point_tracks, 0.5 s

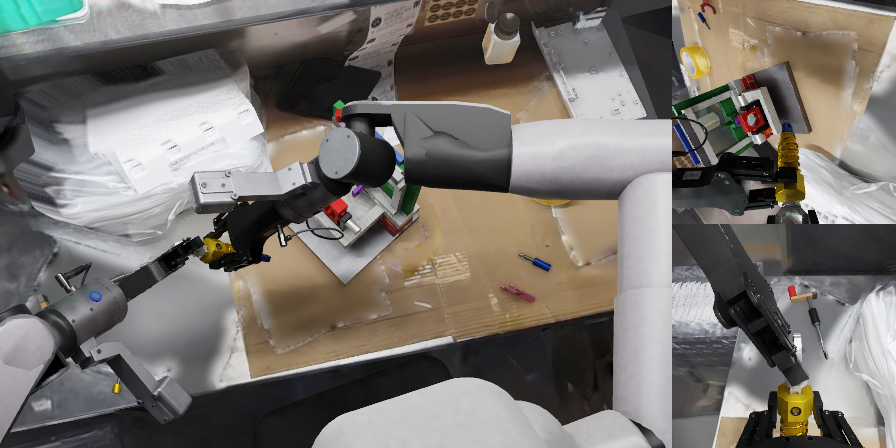R -161 35 918, -71 43 55, -25 -89 38, 32. L -196 37 884, 44 -36 82, -70 43 56, 31. Camera 1099, 0 -30 -95
0: (275.9, 210.1, 0.852)
1: (220.6, 267.2, 0.908)
2: (213.4, 232.5, 0.928)
10: (121.6, 293.3, 0.785)
11: (174.8, 260.5, 0.899)
12: (197.7, 244.4, 0.870)

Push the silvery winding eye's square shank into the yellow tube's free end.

0: (275.7, 210.1, 0.852)
1: (218.2, 256.3, 0.914)
2: (215.5, 243.0, 0.922)
10: (130.2, 294.1, 0.794)
11: (188.6, 256.8, 0.898)
12: (197.5, 250.6, 0.887)
